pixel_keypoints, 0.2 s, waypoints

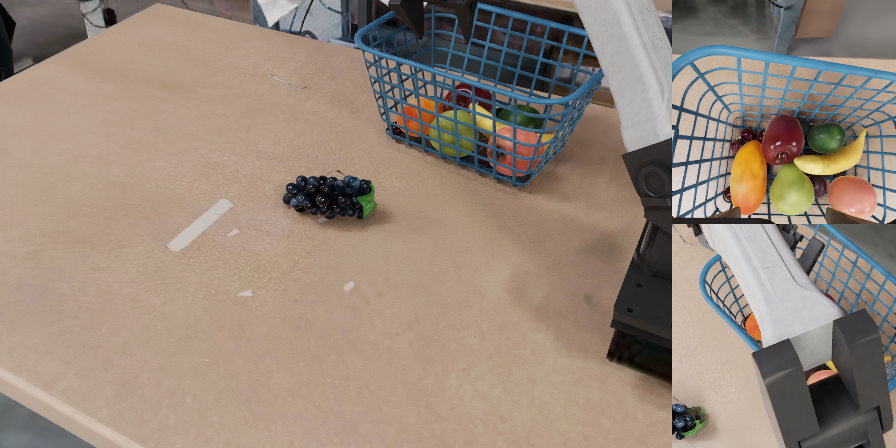R 153 -274 1011, 42 44 79, 81 21 -55, 74. Camera 605, -1 -78 -63

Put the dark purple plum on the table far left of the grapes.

R575171548582247543635257535
